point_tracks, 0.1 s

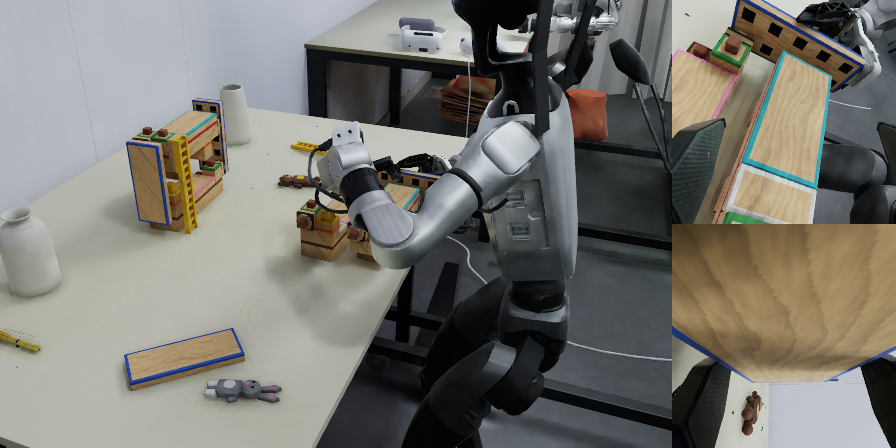R 123 -83 1313, -90 21 -37, 0 -87 -49, 63. L 68 -77 1145, 35 2 93, 91 -26 -34, 81. Camera 638, 0 -87 -49
0: (448.2, 171.9, 1.358)
1: (396.6, 201.2, 1.333)
2: (398.6, 163.4, 1.293)
10: (352.1, 173.4, 1.033)
11: (402.4, 171.4, 1.128)
12: (348.4, 187.7, 1.162)

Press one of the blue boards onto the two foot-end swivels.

0: (448.3, 172.0, 1.358)
1: (397.1, 192.3, 1.323)
2: (398.1, 172.8, 1.302)
10: (330.3, 200.8, 0.984)
11: (386.0, 197.7, 1.078)
12: (328.5, 203.2, 1.114)
